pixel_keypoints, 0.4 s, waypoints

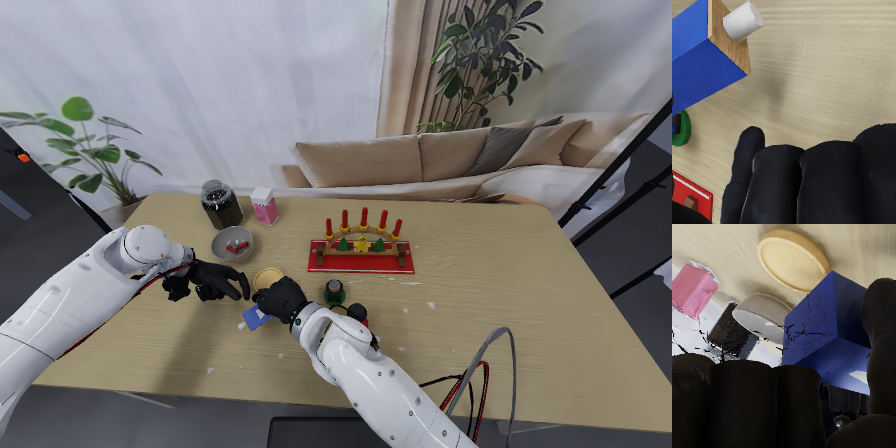R -141 191 637, -42 47 78, 55 81 -20, 44, tips 2 -119 208, 14 -168 199, -4 -128 129, 4 -129 100, 23 -132 101. L -244 187 640, 80 58 -15, 0 25 97, 49, tips -28 128 200, -13 186 194, -21 138 96, -6 135 87, 11 128 81. Camera 708, -1 -67 -74

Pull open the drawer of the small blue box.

R464597541445611525453637518t500500500i500500500 L363581469407617507397628492t500500500i500500500l500500500
